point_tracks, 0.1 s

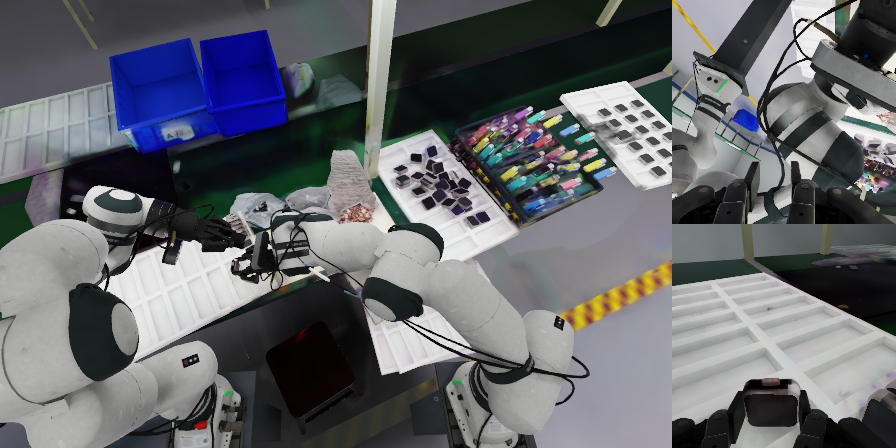R -336 144 1205, -91 18 38, 4 -86 50, 47. L -254 45 943, 90 29 34, -12 -57 81, 30. Camera 1147, -2 -51 -86
0: (266.6, 261.4, 1.159)
1: (235.3, 275.7, 1.188)
2: (238.8, 257.4, 1.222)
10: (193.8, 228.0, 0.903)
11: (241.2, 235.3, 0.963)
12: (239.4, 246.7, 0.923)

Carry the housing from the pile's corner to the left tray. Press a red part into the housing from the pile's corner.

0: (264.5, 261.5, 1.168)
1: (234.5, 270.2, 1.206)
2: (236.0, 262.8, 1.220)
10: (193.7, 228.0, 0.902)
11: (241.2, 235.4, 0.963)
12: (239.4, 246.7, 0.923)
